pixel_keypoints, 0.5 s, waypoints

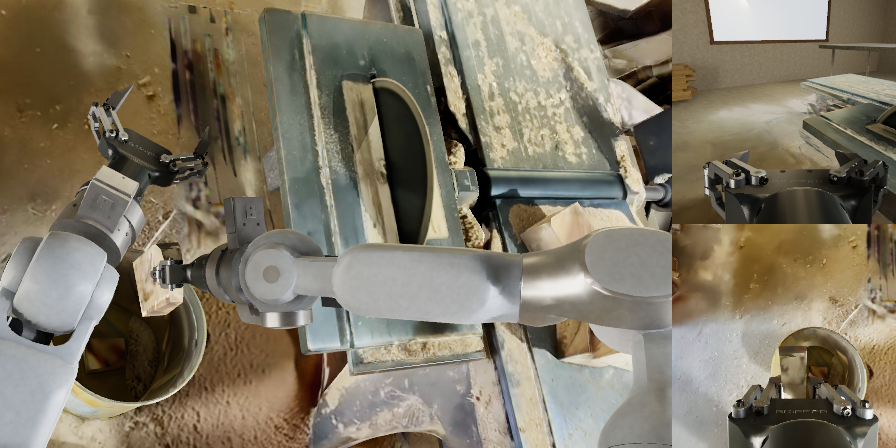R -243 69 962, -63 6 78, 78 -1 63, 30. L -207 -147 847, 19 -70 69, 85 47 24, 102. Camera 860, 42 -33 -85

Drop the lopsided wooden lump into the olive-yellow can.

R366576503319577512332576493
